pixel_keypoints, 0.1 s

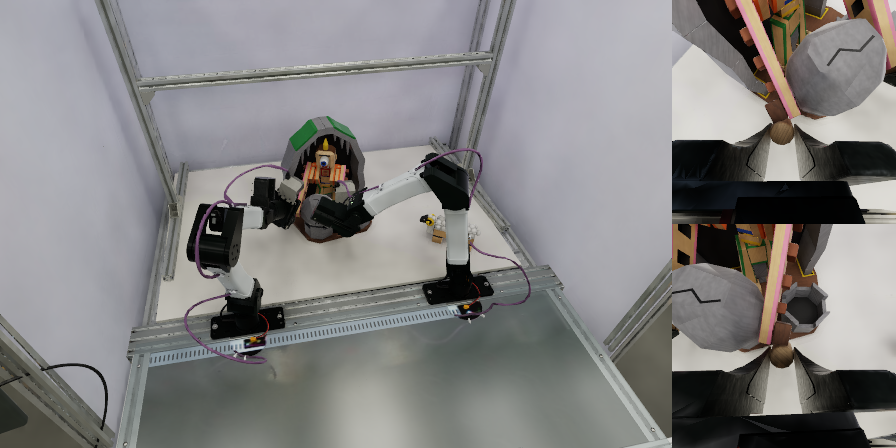R 27 -3 1324, -3 -24 97, 100 -9 1, 32. L -151 -25 1343, 40 -13 90, 81 51 -29, 32. Camera 999, 0 -73 -69

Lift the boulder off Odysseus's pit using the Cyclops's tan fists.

R509507490501496491508495492 L434491493459490495454484489
